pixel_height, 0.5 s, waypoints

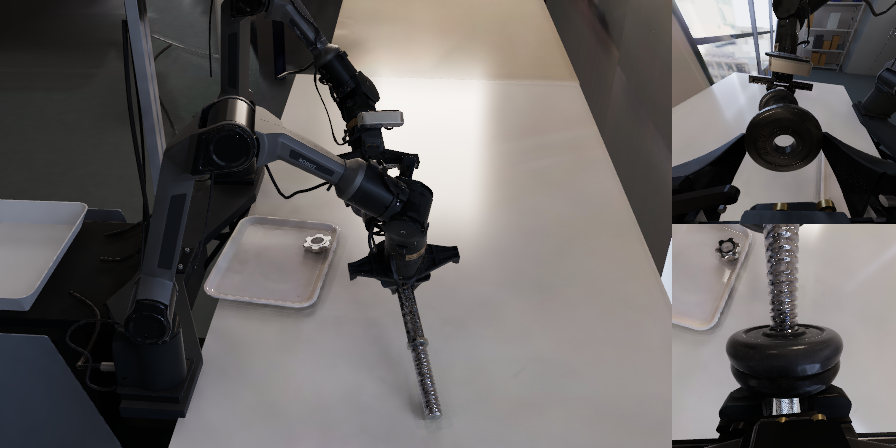R 102 749 1016, 4 89 46, 99 -11 12, 22. L 68 676 1160, 13 40 -91, -99 -3 -15, 94. Camera 841, 0 53 85, 100 0 0

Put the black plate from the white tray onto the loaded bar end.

R402283092500500500478 L384196169500497498481
